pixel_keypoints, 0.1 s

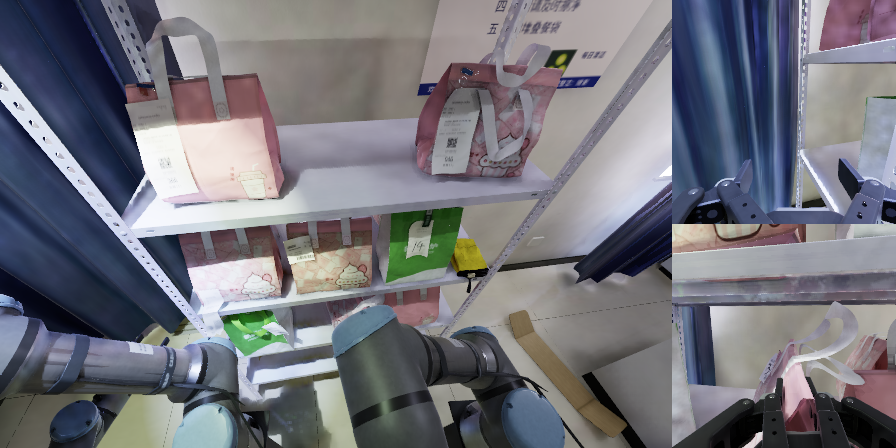R 107 326 948, -30 -69 66, 95 -22 21, 26. L -592 369 876, 11 -58 81, 99 8 -7, 88. Camera 1140, 1 -69 -72

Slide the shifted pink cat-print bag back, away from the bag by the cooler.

R540676519517634512522630509 L294724500336670500305665500
